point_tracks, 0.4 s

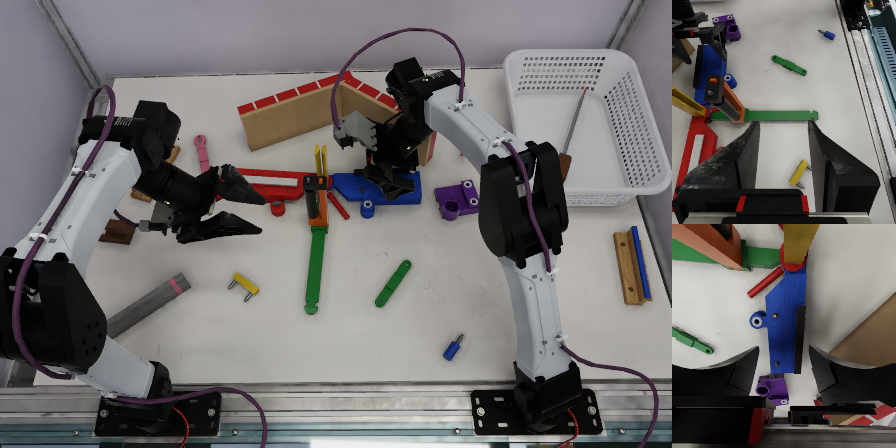R 96 -89 1051, -46 45 76, -2 -87 50, 80. L -128 -13 848, 66 41 63, -8 87 -49, 50. Camera 929, -3 -50 -87
0: (422.8, 142.0, 0.959)
1: (387.8, 199.7, 1.026)
2: (384.5, 156.4, 1.076)
10: (188.2, 179.7, 0.773)
11: (249.4, 235.5, 0.831)
12: (256.2, 196.6, 0.865)

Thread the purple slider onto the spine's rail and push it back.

0: (421.1, 149.8, 0.982)
1: (386.6, 205.2, 1.049)
2: (383.4, 162.3, 1.098)
10: (188.2, 179.6, 0.773)
11: (249.4, 235.6, 0.831)
12: (256.2, 196.4, 0.865)
